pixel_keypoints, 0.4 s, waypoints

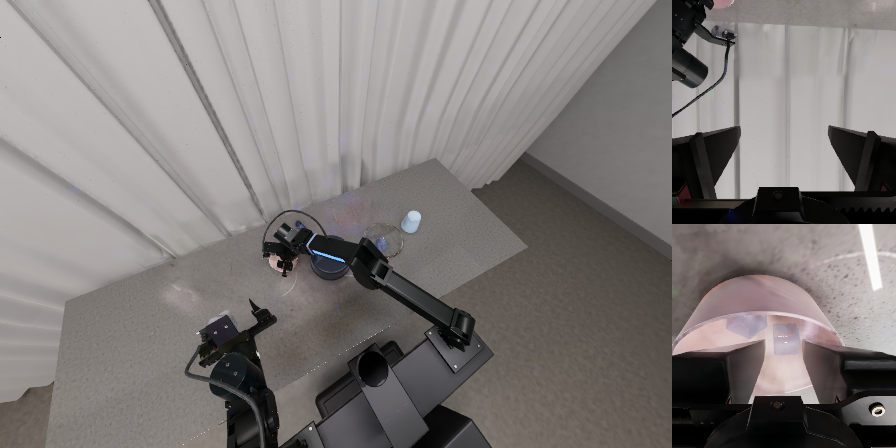R -221 159 907, -51 49 71, -9 79 -60, 32. L -250 218 545, -49 -51 70, -85 45 -27, 85. Camera 884, 0 -52 -85

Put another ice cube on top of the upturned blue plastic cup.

R457541501447553495445563508 L409700499378650499420615500
